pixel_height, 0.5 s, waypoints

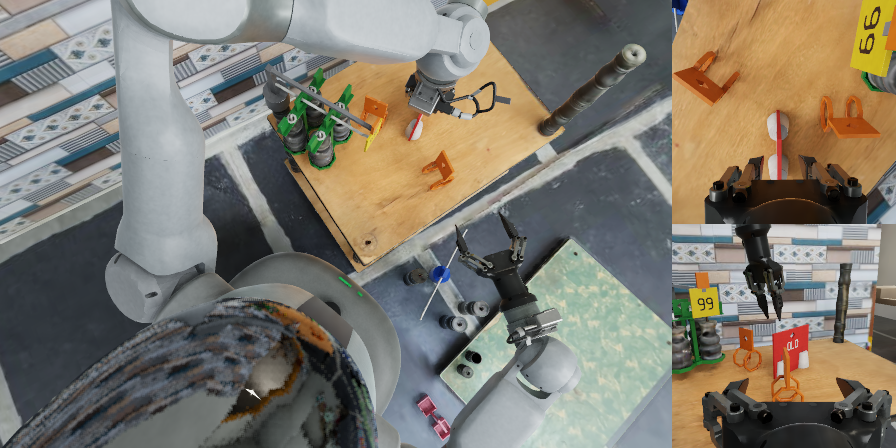R 300 758 174, -28 17 94, 96 1 28, 97. L 191 732 423, 12 97 23, -89 0 45, 39. Camera 1257, 0 98 21, 100 0 0

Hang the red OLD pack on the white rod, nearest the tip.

R478220499500500500500 L421115461501500500502
